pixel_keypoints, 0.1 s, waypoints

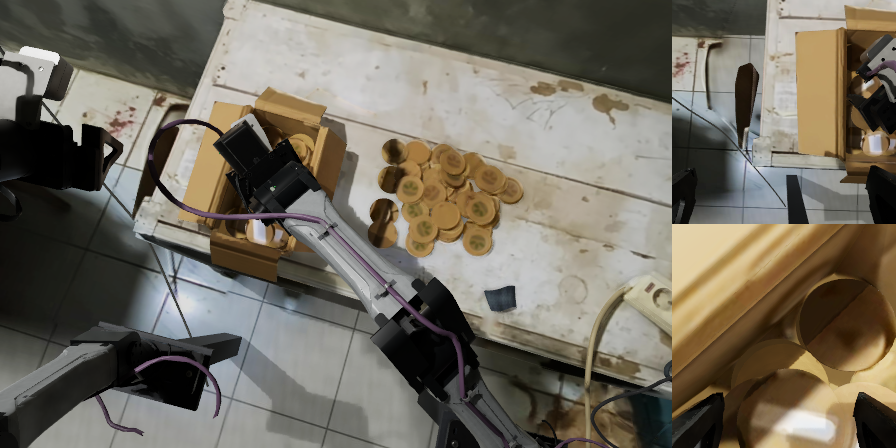R -130 -102 776, -24 -29 93, 85 -52 6, 66. L -308 -99 511, 12 -27 95, 97 23 -6, 90. Camera 787, -1 -21 -98

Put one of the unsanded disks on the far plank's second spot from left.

R437436496410439499453401499
